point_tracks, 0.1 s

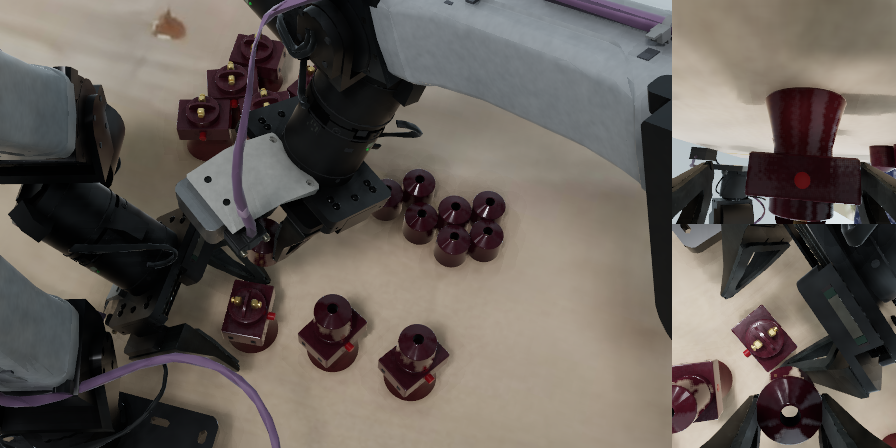R -48 6 665, -41 60 69, -63 -73 27, 28. L -78 76 711, 70 52 49, 26 -82 50, 74. Camera 711, 0 -46 -89
0: (337.0, 123.6, 0.582)
1: (291.6, 254.9, 0.658)
2: (253.1, 208.7, 0.671)
10: (118.7, 242.0, 0.652)
11: (257.8, 268.6, 0.735)
12: (221.2, 370.4, 0.688)

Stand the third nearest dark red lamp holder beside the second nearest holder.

0: (334.2, 138.6, 0.586)
1: (281.5, 258.1, 0.664)
2: (265.5, 239.0, 0.670)
10: (118.5, 231.3, 0.654)
11: (256.8, 253.4, 0.739)
12: (220.9, 356.5, 0.696)
